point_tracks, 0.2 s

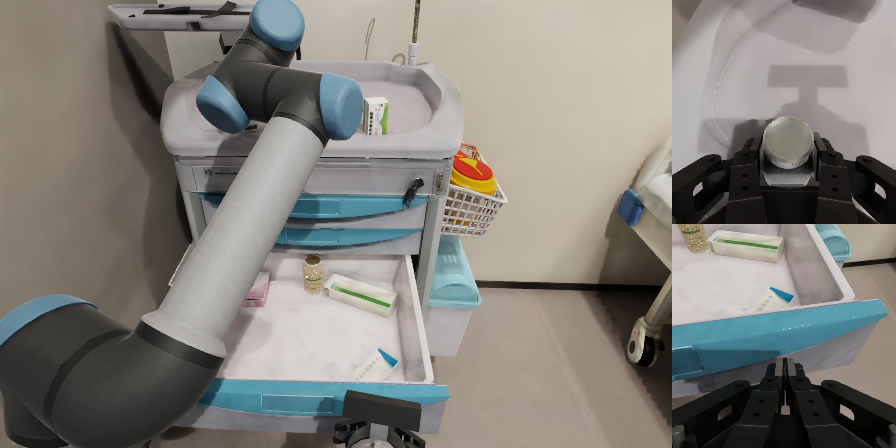R 68 302 635, 15 11 98, 98 12 -17, 1. L -180 -224 843, -35 19 92, 88 -27 39, 34. Camera 1270, 0 -83 -56
0: (376.1, 458.1, 0.517)
1: (374.0, 422.2, 0.637)
2: (387.9, 424.9, 0.633)
10: (257.2, 82.7, 0.734)
11: (259.3, 110.6, 0.854)
12: (233.4, 115.0, 0.833)

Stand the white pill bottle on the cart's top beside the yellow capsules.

0: (375.4, 460.3, 0.519)
1: (373.8, 424.0, 0.639)
2: (386.9, 426.6, 0.635)
10: (257.4, 83.8, 0.736)
11: (251.7, 112.8, 0.850)
12: (241.9, 114.5, 0.842)
